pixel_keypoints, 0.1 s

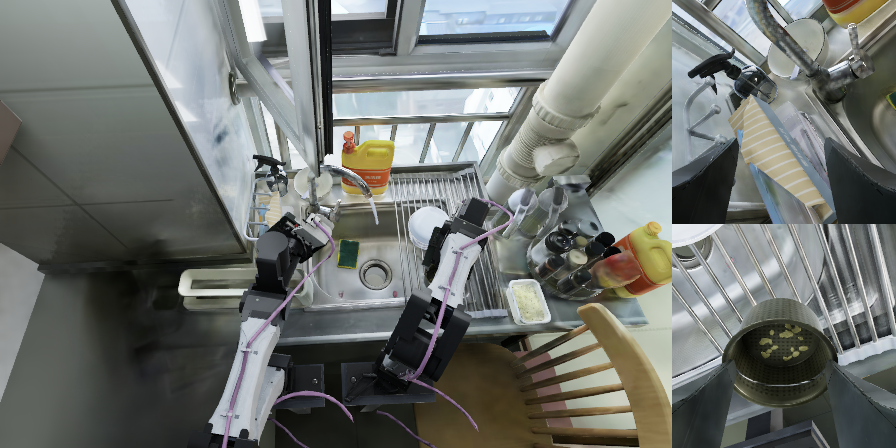R 274 119 946, 14 26 96, 91 34 -23, 64. L -95 4 868, 26 -68 69, 75 59 30, 59. Camera 982, 0 -50 -87

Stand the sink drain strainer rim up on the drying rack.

R615558516589559515625579514 L441559500474518501446487499
